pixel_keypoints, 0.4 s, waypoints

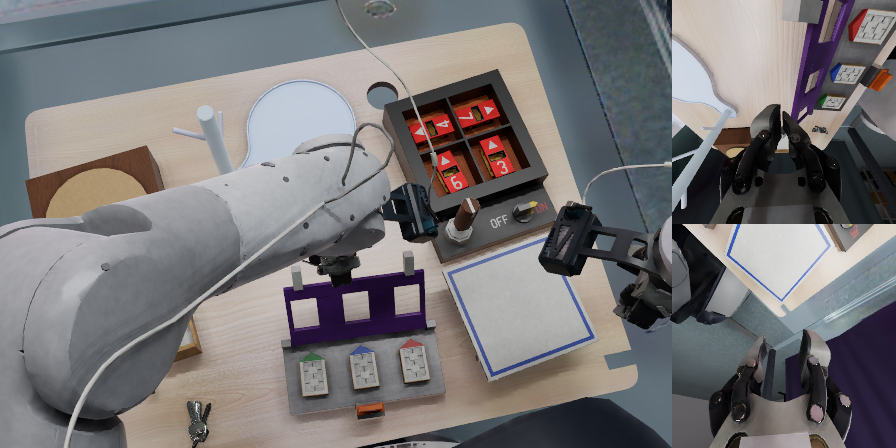R 327 79 809, 0 32 95, 47 -84 28, 44. L -2 49 919, 0 31 95, 24 92 -30, 0. Camera 1029, 0 -32 -95

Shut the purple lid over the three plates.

R840564501781646500803567501 L498531528499582524497560524
